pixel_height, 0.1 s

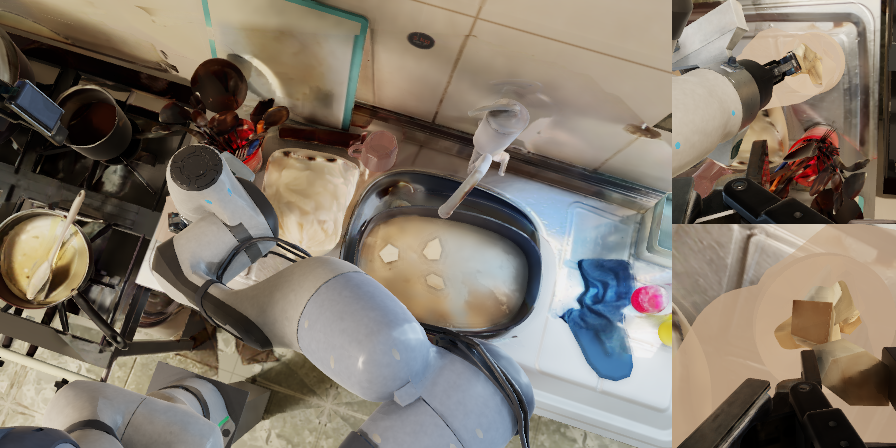R -232 1065 235, -15 99 -3, -98 -15 -11, 37. L -370 674 272, 19 97 -16, -93 23 30, 88. Camera 1368, 0 97 23, 100 0 0

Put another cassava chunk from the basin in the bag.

R213229263501503498464 L035132694
